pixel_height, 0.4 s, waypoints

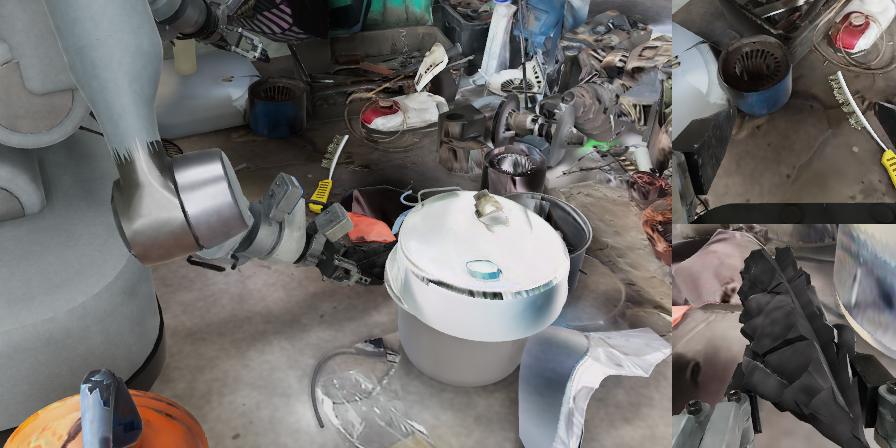R 59 851 999, 76 59 28, 34 0 -94, 44. L -156 661 1378, 40 66 63, 84 0 -54, 86. Camera 904, 0 60 80, 100 0 0

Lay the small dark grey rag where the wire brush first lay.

R329246054500448499498 L249055243500500500501
